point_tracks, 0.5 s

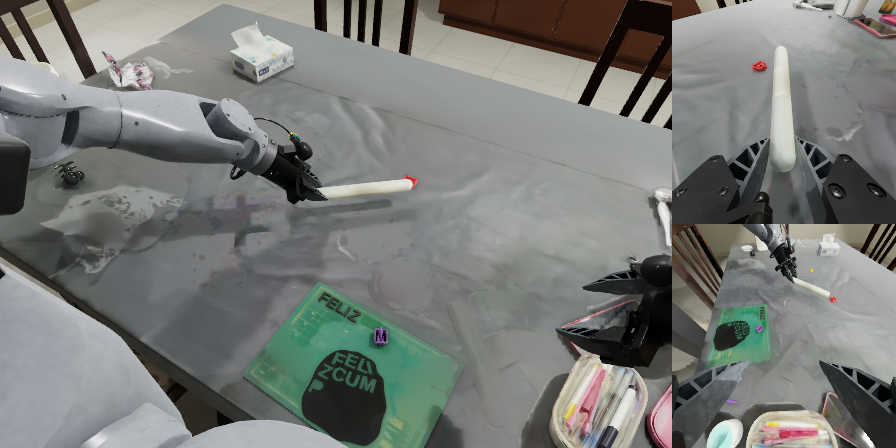R 307 107 549, -52 10 85, 68 -55 48, 82. L -32 -62 929, 68 39 62, 16 75 -65, 26. Camera 714, 0 -65 -76
0: (695.2, 316.2, 0.448)
1: (562.1, 336.3, 0.525)
2: (595.2, 283.9, 0.574)
10: (278.0, 168.9, 0.855)
11: (322.5, 202.9, 0.915)
12: (319.6, 187.7, 0.944)

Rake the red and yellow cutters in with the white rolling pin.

0: (695.3, 316.5, 0.448)
1: (562.0, 336.7, 0.525)
2: (595.3, 283.9, 0.574)
10: (299.4, 159.5, 0.877)
11: (338.0, 181.5, 0.961)
12: (334.0, 175.9, 0.973)
